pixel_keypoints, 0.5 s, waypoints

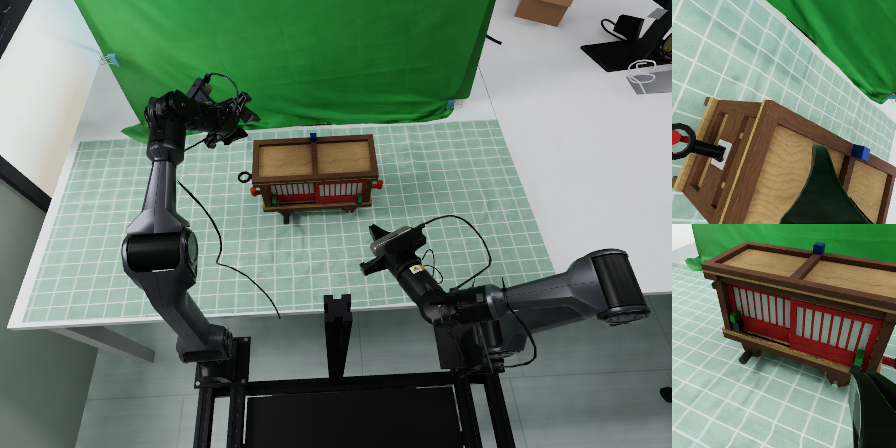R 83 17 811, -45 -59 67, 88 -43 21, 0. L -201 -227 876, 42 -13 90, 67 -62 -40, 42. Camera 951, 1 -48 -88

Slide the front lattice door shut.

R571568500534516499544508501 L361350518403333517400380509
